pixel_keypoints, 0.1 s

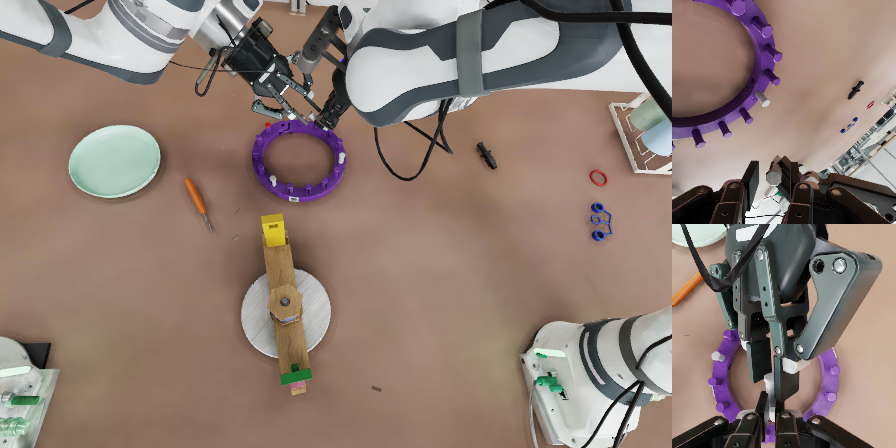R -27 -202 676, -46 22 86, 36 -84 41, 10. L -52 -215 672, 69 54 49, 70 -68 -24, 31. Camera 706, 10 -39 -92

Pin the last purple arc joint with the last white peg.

R517294500485351503488341497 L424263498481321499466346497
